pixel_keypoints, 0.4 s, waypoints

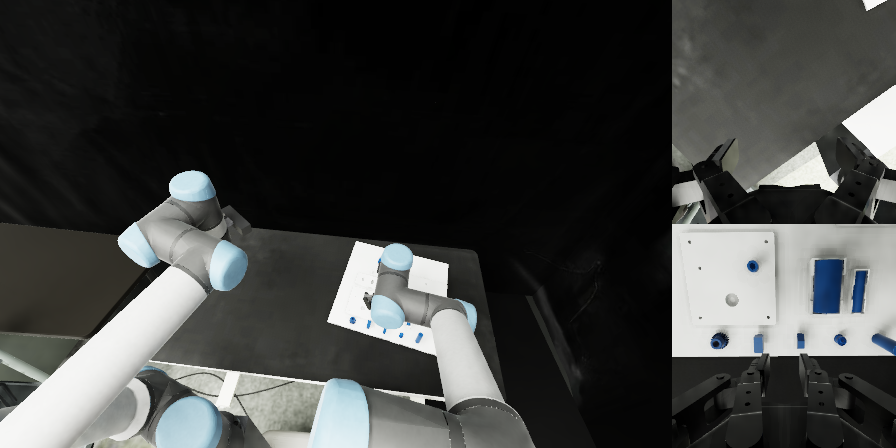R 144 283 933, -2 71 70, 95 23 -20, 27. L -291 122 794, -3 68 73, 71 53 -47, 85. Camera 964, 3 -70 -71

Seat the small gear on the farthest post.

R519603555509629551525636550 L379525500
